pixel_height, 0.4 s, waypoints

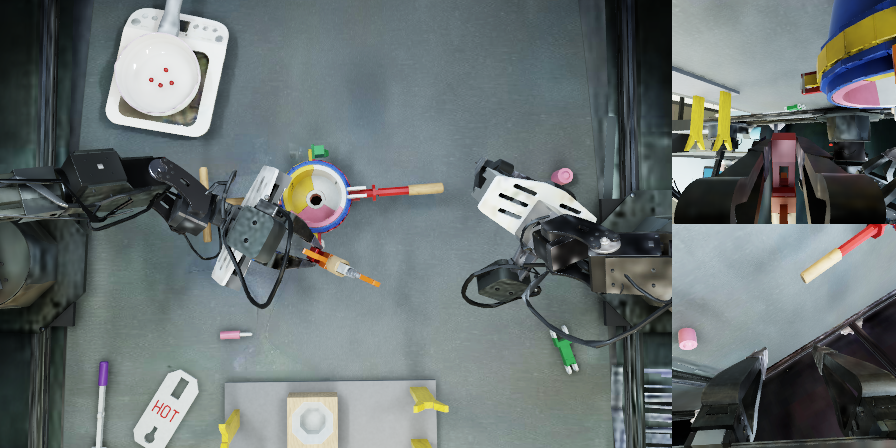R 210 717 113, -23 84 50, -87 -41 28, 45. L -29 736 11, 78 50 -37, 42 0 91, 17. Camera 849, 0 100 7, 100 0 0

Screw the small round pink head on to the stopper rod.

R538162097472575512499 L312253113500500500485
